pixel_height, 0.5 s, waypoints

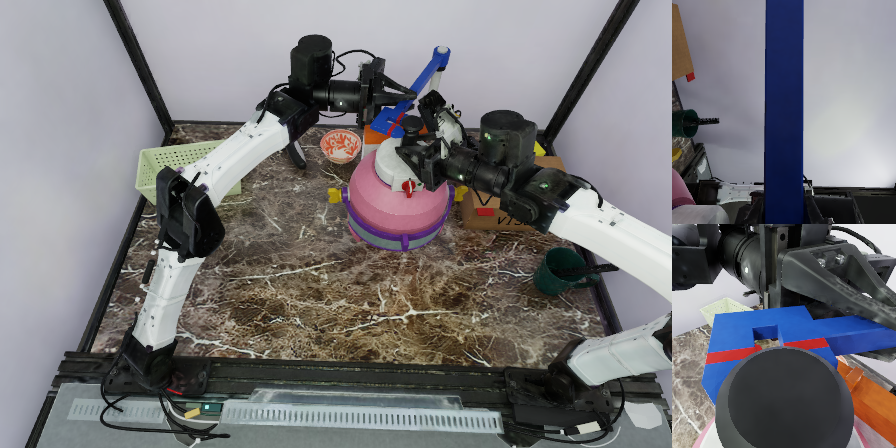R 129 522 523, -70 28 66, 68 0 73, 26. L 134 486 603, 100 2 -7, 3 -100 2, 18. Camera 863, 0 83 56, 100 0 0

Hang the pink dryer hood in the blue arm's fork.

R398150323497500497474 L417104376501500499486
